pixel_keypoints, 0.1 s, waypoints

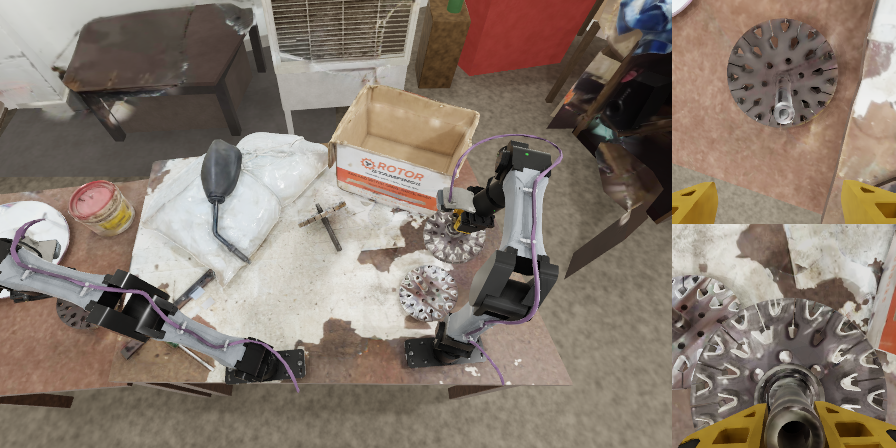R 299 -7 867, -34 40 85, 7 -89 45, 18. L -652 149 823, -27 32 91, 94 -13 32, 56. Camera 976, -2 -49 -87

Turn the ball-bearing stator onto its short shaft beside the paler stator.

R673470490628497495630484486 L195582499243590501200600498
